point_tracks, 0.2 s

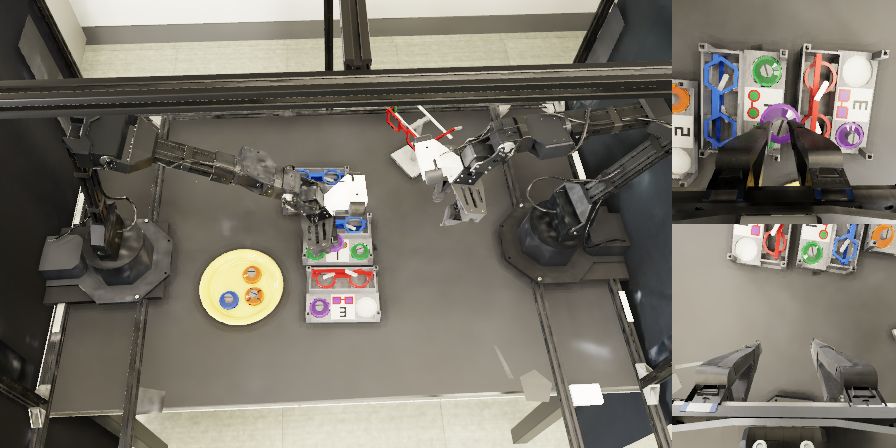R 199 -28 1126, -34 54 77, -15 -84 52, 50. L -5 29 1225, 37 46 80, 8 85 -53, 16. Camera 1175, 0 -52 -86
0: (474.5, 170.4, 1.034)
1: (446.0, 224.7, 1.108)
2: (436.9, 193.8, 1.144)
10: (309.7, 210.0, 1.128)
11: (334.2, 245.8, 1.215)
12: (332.9, 230.7, 1.234)

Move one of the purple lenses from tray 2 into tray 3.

0: (474.1, 170.1, 1.032)
1: (445.6, 224.7, 1.106)
2: (436.3, 193.4, 1.143)
10: (319.4, 223.4, 1.110)
11: (343.8, 255.8, 1.200)
12: (343.5, 247.1, 1.211)
